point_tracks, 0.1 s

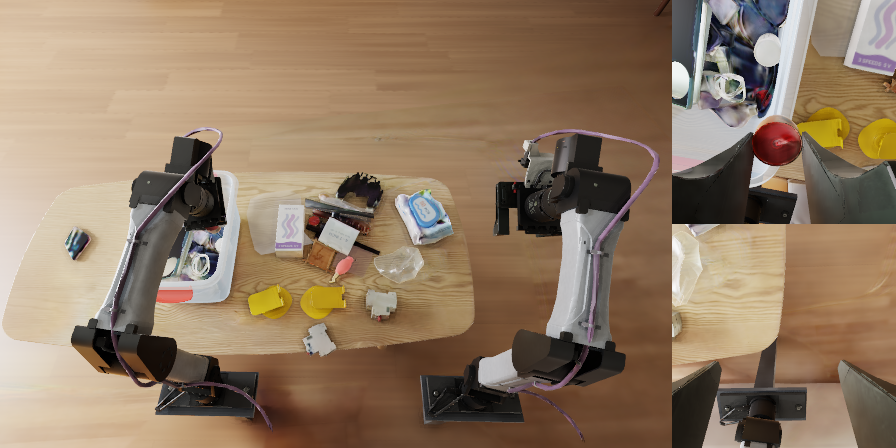R 378 12 771, 1 9 100, 100 2 -1, 87. L -275 -3 822, -11 5 99, 98 -16 12, 35. Camera 961, 0 -53 -85
0: (549.9, 224.7, 0.652)
1: (491.6, 229.2, 0.772)
2: (543.4, 230.3, 0.770)
10: (198.1, 219.1, 0.703)
11: (224.5, 220.5, 0.825)
12: (199.4, 224.5, 0.819)

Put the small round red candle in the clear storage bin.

0: (549.9, 224.7, 0.652)
1: (491.6, 229.2, 0.772)
2: (543.3, 230.3, 0.770)
10: (182.9, 225.0, 0.712)
11: (202.4, 227.8, 0.832)
12: (193.2, 229.3, 0.829)
